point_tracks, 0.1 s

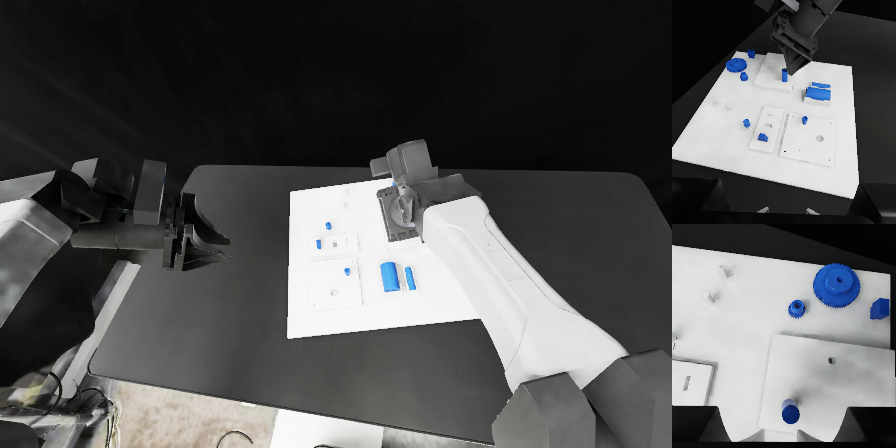R 135 22 599, -1 3 100, 97 -23 1, 28. L -200 47 505, 87 9 49, 24 78 -57, 31. Camera 598, -12 -54 -83
0: (416.9, 235.1, 0.479)
1: (389.3, 236.9, 0.599)
2: (411.2, 231.7, 0.599)
10: (142.3, 247.0, 0.447)
11: (223.7, 262.7, 0.490)
12: (223.2, 238.5, 0.520)

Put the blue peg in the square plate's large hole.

0: (417.6, 233.1, 0.491)
1: (391.1, 235.8, 0.611)
2: (412.7, 230.9, 0.611)
10: (142.3, 246.9, 0.447)
11: (223.6, 262.9, 0.490)
12: (223.3, 238.4, 0.520)
